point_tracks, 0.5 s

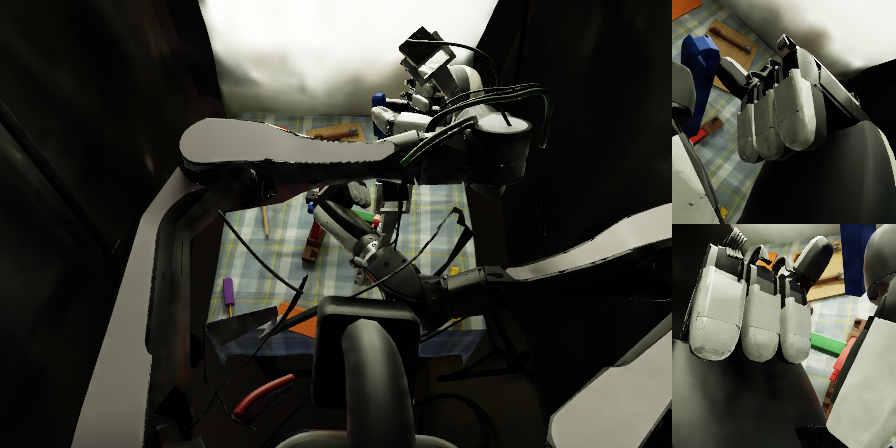R 67 -88 687, 49 -56 67, 87 23 -44, 26, tips 45 98 67, 46 46 72, 24 75 6, 38 73 -9, 50 73 -26. L 71 -170 644, -70 20 69, 48 -58 66, 18, tips 38 -94 71, 39 -49 73, 23 -73 11, 38 -73 -4, 48 -73 -18. Camera 755, 1 -50 -86
0: (341.9, 209.3, 0.607)
1: (365.2, 166.3, 0.697)
2: (391.3, 171.2, 0.677)
3: (0.045, 0.098, 0.067)
4: (0.046, 0.046, 0.072)
5: (0.024, 0.075, 0.006)
6: (0.038, 0.073, -0.009)
7: (0.050, 0.073, -0.026)
10: (454.4, 75.0, 0.561)
11: (388.4, 105.4, 0.656)
12: (378.1, 115.7, 0.632)
13: (0.038, -0.094, 0.071)
14: (0.039, -0.049, 0.073)
15: (0.023, -0.073, 0.011)
16: (0.038, -0.073, -0.004)
17: (0.048, -0.073, -0.018)

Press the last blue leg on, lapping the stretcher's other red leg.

0: (344.9, 202.4, 0.619)
1: (367.0, 160.5, 0.710)
2: (395.6, 166.1, 0.686)
4: (0.046, 0.047, 0.072)
10: (454.4, 75.2, 0.561)
11: (386.1, 107.9, 0.651)
12: (380.6, 113.3, 0.637)
